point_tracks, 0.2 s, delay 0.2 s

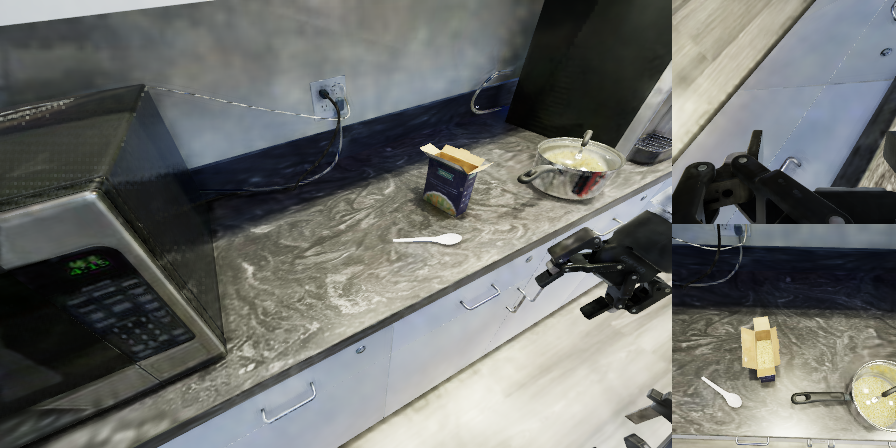R 357 119 429, -49 69 53, -83 -55 -5, 88. Camera 464, -9 -74 -66
0: (642.4, 250.6, 0.366)
1: (586.9, 317.3, 0.432)
2: (533.3, 280.8, 0.427)

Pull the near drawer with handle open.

0: (611.5, 268.4, 0.429)
1: (562.4, 323.9, 0.494)
2: (516.3, 282.0, 0.505)
